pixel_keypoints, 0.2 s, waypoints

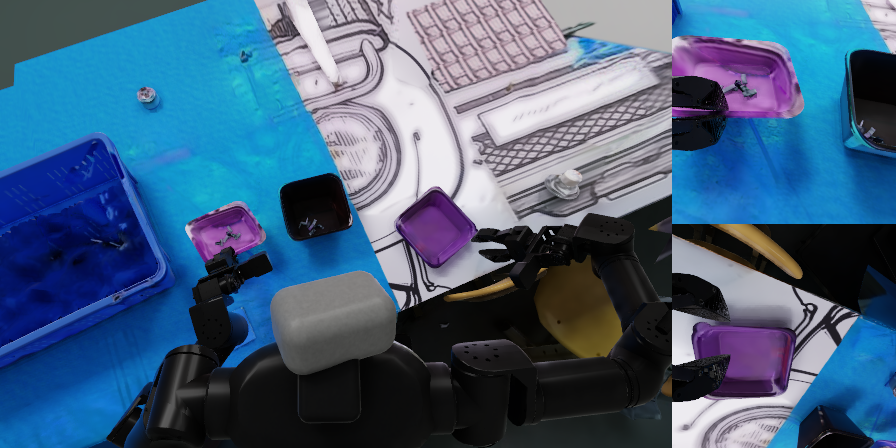R 382 58 1243, -52 5 85, -57 -76 -31, 39. L -282 82 1265, -4 -26 96, 37 89 26, 2. Camera 1323, -1 -31 -95

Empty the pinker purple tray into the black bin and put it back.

R679532500647546501635519499 L388550468401533471401525473
